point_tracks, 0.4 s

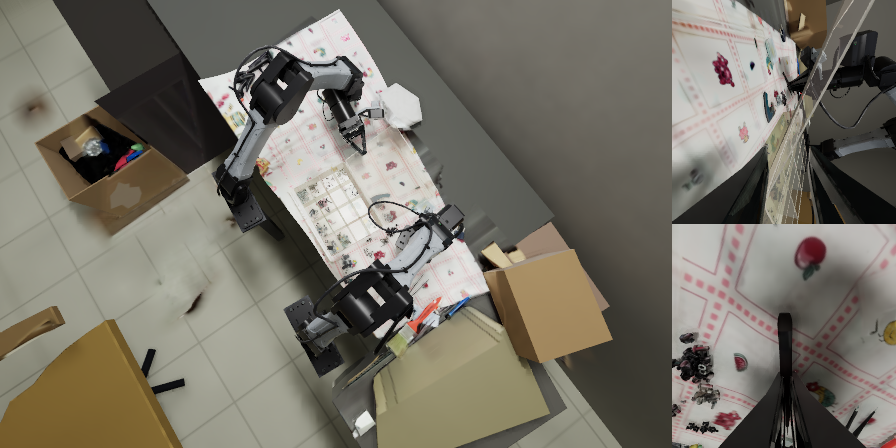R 215 70 1006, -1 20 98, 86 50 -9, 8. L 76 -211 991, 47 87 11, -3 15 -99, 37. Camera 1016, 0 -18 -98
0: (420.8, 242.0, 0.889)
1: (406.2, 245.6, 1.007)
2: (414.6, 250.5, 1.005)
10: (342.7, 111.6, 0.977)
11: (363.0, 149.4, 0.962)
12: (362.1, 150.6, 1.019)

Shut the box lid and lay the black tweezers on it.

0: (424.1, 240.3, 0.861)
1: (409.1, 244.3, 0.980)
2: (416.9, 248.9, 0.978)
10: (335.6, 104.0, 0.931)
11: (353.1, 146.0, 0.923)
12: (363.2, 141.0, 0.964)
